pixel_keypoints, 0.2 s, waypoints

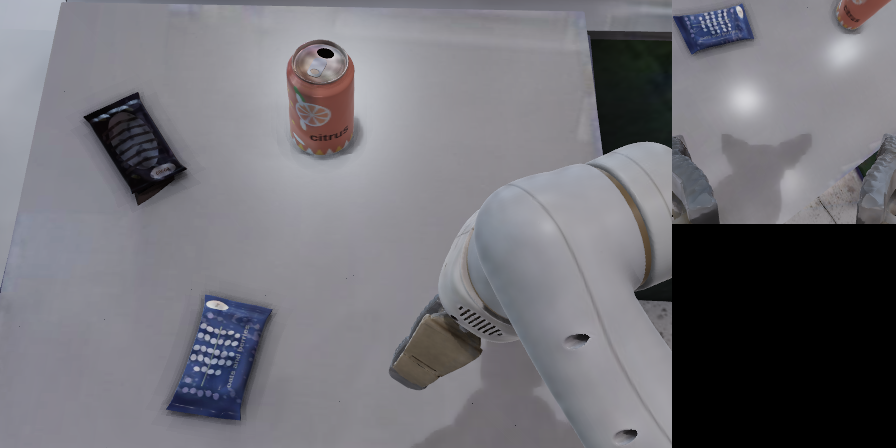R 90 55 851, -20 17 96, 52 -81 25, 146. Camera 926, 0 -52 -85

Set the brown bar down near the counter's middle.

R643556516542702516641470512
